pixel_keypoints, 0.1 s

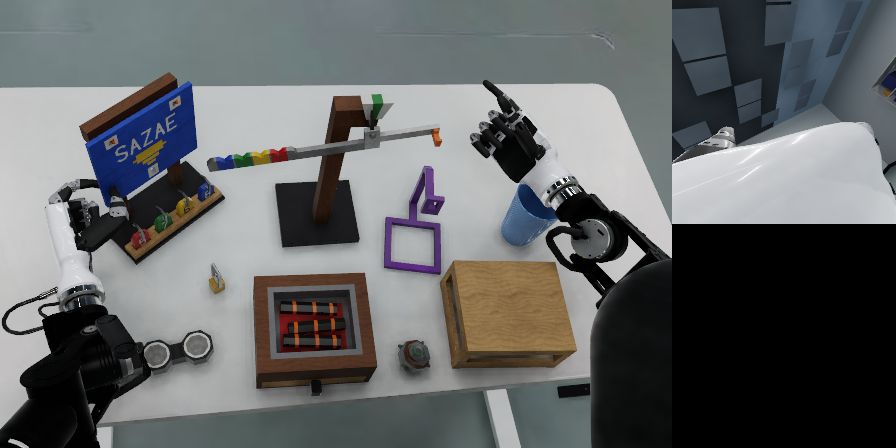R 220 -185 906, -39 -83 -40, -4 -41 91, 94, tips -44 97 190, -35 204 195, -49 123 148, -68 130 137, -88 137 128. L -307 -53 866, 48 -84 26, -88 -43 22, 7, tips 36 119 188, 39 164 199, 43 125 148, 65 130 140, 85 134 133. Camera 850, 13 -50 -86

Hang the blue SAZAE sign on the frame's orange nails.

L221551503267434502279443504i500500500
